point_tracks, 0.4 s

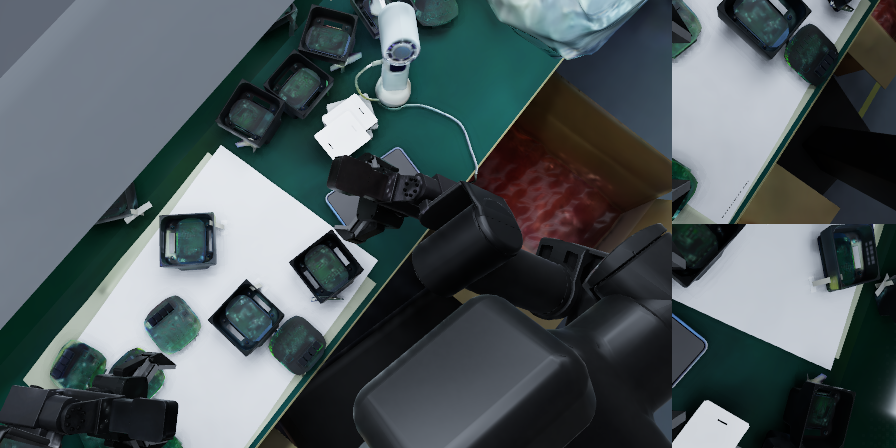R 17 -41 977, -56 -4 83, 24 -96 12, 96. L -244 257 879, 42 20 89, -7 98 -19, 94. Camera 1052, 0 -19 -98
0: (393.9, 198.5, 0.878)
1: (337.6, 233.0, 0.970)
2: (355.0, 164.1, 0.984)
10: (104.8, 407.9, 0.772)
11: (162.6, 443.2, 0.868)
12: (171.8, 361.5, 0.889)

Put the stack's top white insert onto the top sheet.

0: (388.1, 175.1, 0.898)
1: (324.8, 184.5, 0.991)
2: (371.5, 133.1, 1.005)
10: (104.8, 407.9, 0.772)
11: (162.6, 443.3, 0.868)
12: (171.8, 361.5, 0.889)
